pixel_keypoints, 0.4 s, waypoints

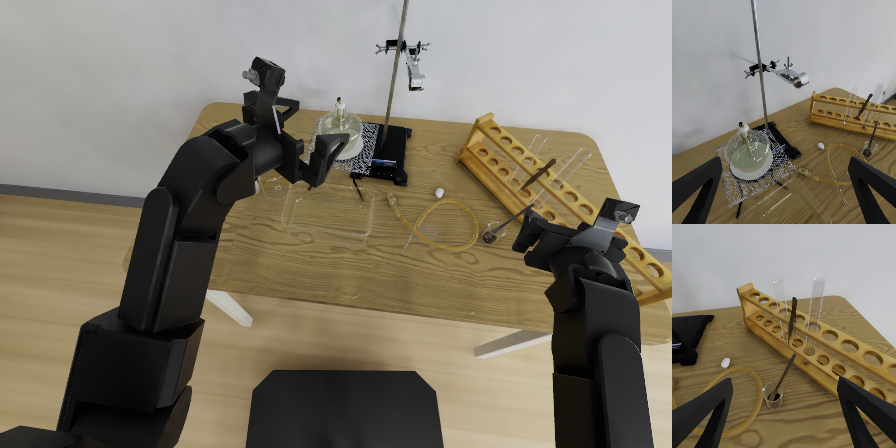R 363 -3 493, 28 -61 74, 95 26 -14, 82. L -28 -146 434, 67 -51 55, 73 59 -34, 99. Base. Camera 631, 0 -51 -86

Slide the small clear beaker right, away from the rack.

R703575596673496583723527576 L414397501 B500500500
